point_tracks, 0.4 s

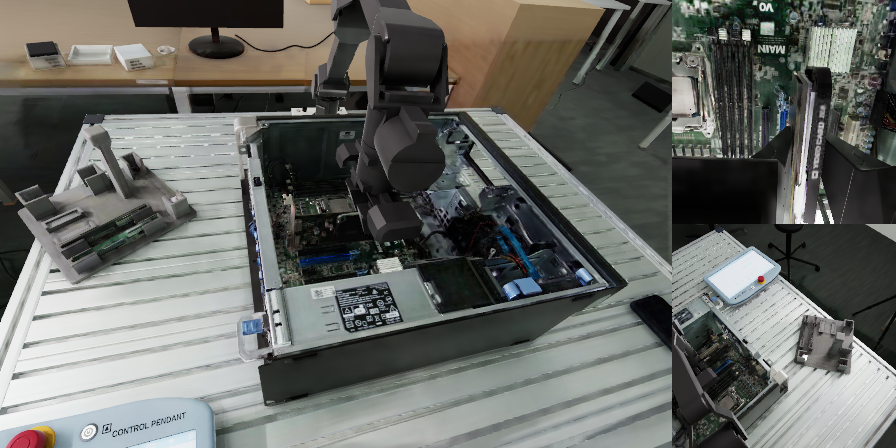R 46 -1 502, -10 71 70, 27 70 -67, 12. Camera 483, 13 -66 -74
0: (380.6, 156.8, 0.418)
1: (362.4, 216.1, 0.513)
2: (369.2, 230.4, 0.492)

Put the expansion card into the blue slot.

0: (376.8, 170.1, 0.426)
1: (359.2, 225.5, 0.520)
2: (363.3, 234.9, 0.508)
